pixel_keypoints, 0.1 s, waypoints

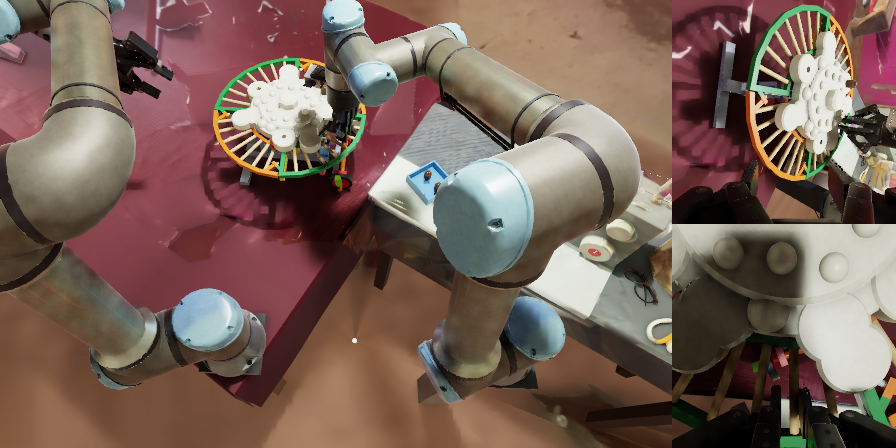R 21 -218 999, 3 47 88, 46 -79 41, 16. L -367 -295 870, 71 35 61, 70 -38 -61, 60. Camera 975, -1 -47 -88

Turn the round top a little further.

R504319491500381492509367491 L268241500336274497318309502
